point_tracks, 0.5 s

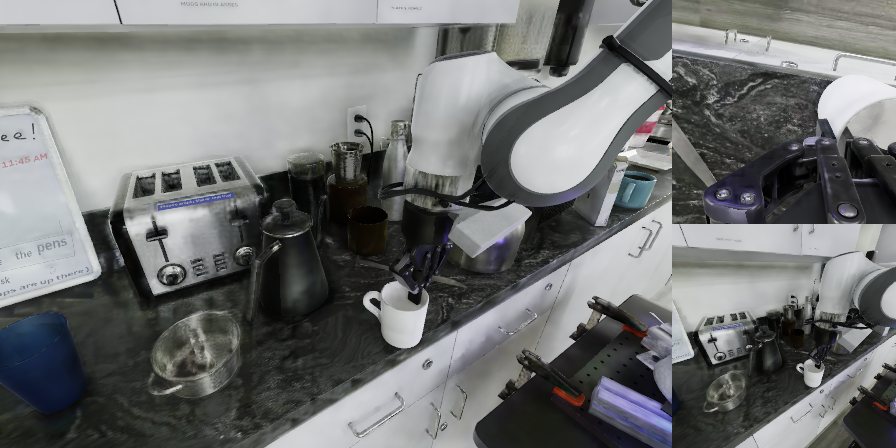R 132 115 527, -1 89 47, -76 29 -58, 8. Camera 434, -3 -87 -49
0: (427.1, 230.2, 0.472)
1: (422.0, 291.3, 0.535)
2: (411.5, 298.4, 0.520)

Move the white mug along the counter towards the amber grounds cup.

0: (425.9, 232.1, 0.479)
1: (418.9, 293.2, 0.540)
2: (411.4, 298.4, 0.528)
